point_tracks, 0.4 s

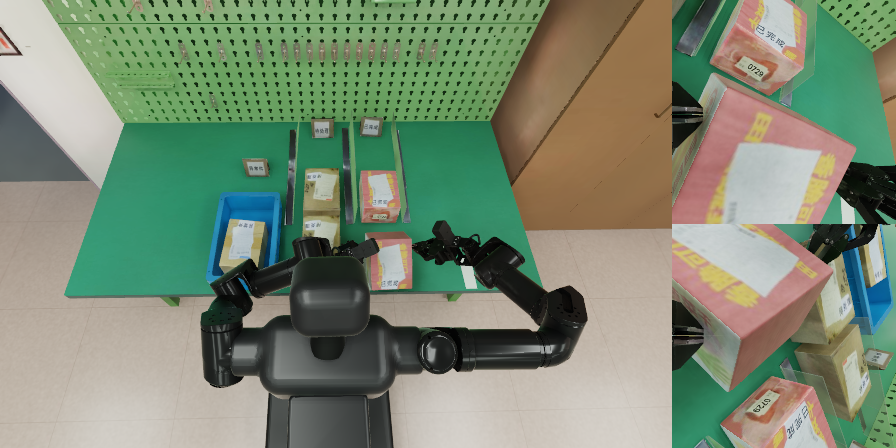R 279 84 1302, -67 -1 74, 50 -75 44, 0. L 95 87 1293, 51 -16 85, 40 91 -7, 0. Camera 1337, 1 -50 -86
0: (446.7, 250.4, 1.213)
1: (414.9, 250.5, 1.298)
2: (417.2, 246.0, 1.306)
10: (346.6, 257.0, 1.191)
11: (364.6, 251.7, 1.292)
12: (362.3, 246.4, 1.293)

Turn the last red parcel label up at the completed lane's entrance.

0: (439.7, 236.8, 1.252)
1: (408.8, 238.3, 1.334)
2: (411.0, 233.9, 1.344)
10: (347.5, 243.1, 1.227)
11: (365.7, 239.1, 1.327)
12: (363.4, 234.0, 1.328)
